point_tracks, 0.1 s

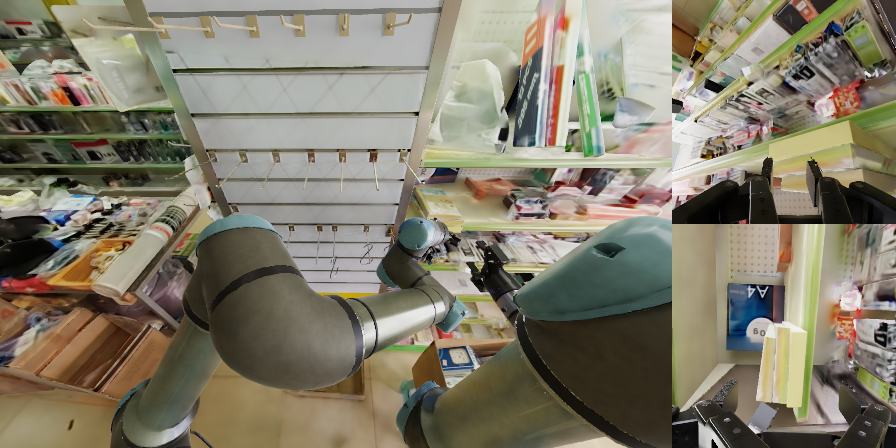R 446 92 706, -7 -59 80, 2 80 59, 88. L 372 27 751, 61 1 79, -69 -47 54, 33. Camera 594, -1 -75 -67
0: (498.5, 282.3, 0.610)
1: (479.8, 239.8, 0.674)
2: (468.0, 264.0, 0.738)
10: (435.2, 232.5, 0.656)
11: (436.7, 228.1, 0.765)
12: (451.4, 235.7, 0.737)

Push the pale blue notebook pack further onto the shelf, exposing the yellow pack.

0: (495.1, 280.4, 0.622)
1: (477.2, 238.7, 0.685)
2: (465.6, 262.4, 0.750)
10: (437.3, 232.1, 0.662)
11: (441.4, 229.5, 0.765)
12: (450.0, 233.8, 0.749)
